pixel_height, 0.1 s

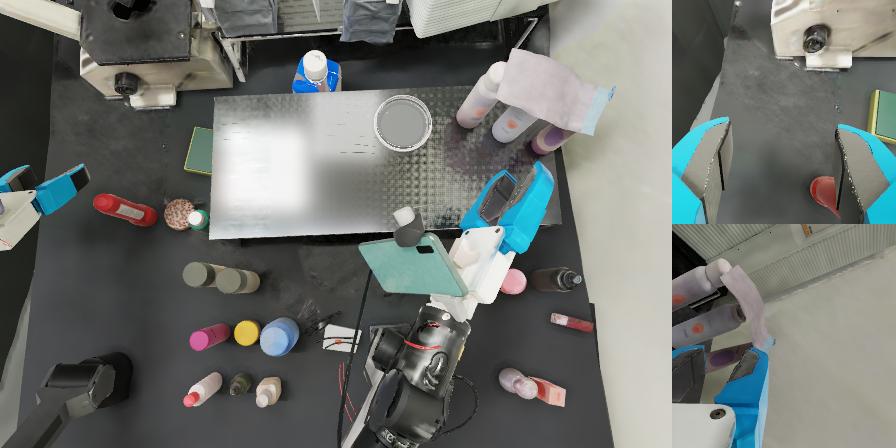R 238 528 141, 50 18 85, 44 -89 -7, 39. L -483 677 192, -6 71 70, 100 -1 9, 79. Camera 855, -1 99 15, 100 1 0

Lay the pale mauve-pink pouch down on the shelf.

R521165327489493477499 L055173179501500501501
